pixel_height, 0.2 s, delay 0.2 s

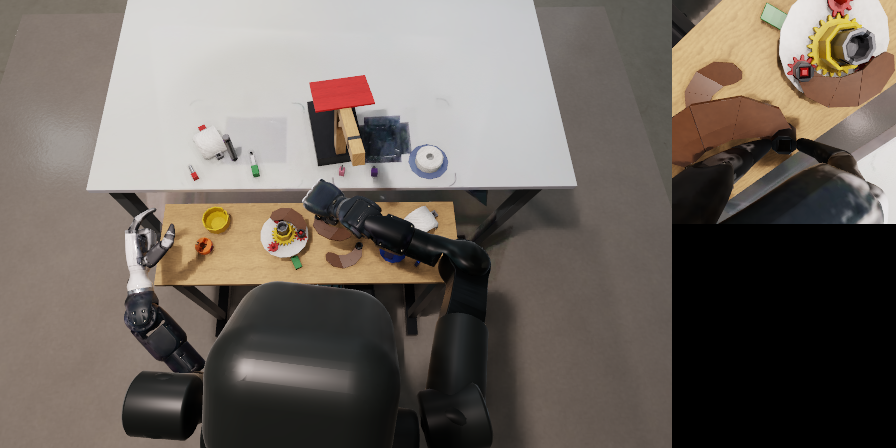R -37 1040 442, -3 100 9, -79 -7 61, 18, tips -1 92 167, 6 135 172, -6 102 117, -26 105 118, -44 107 116. L -390 941 391, 62 -22 75, -78 -14 60, 47, tips -6 73 182, -5 140 187, 9 98 122, 27 101 123, 45 104 119. Camera 1085, 0 93 37, 100 0 0

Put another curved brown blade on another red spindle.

R317212077496506502482t500500500 L162219144500500500505t500501500i500499500
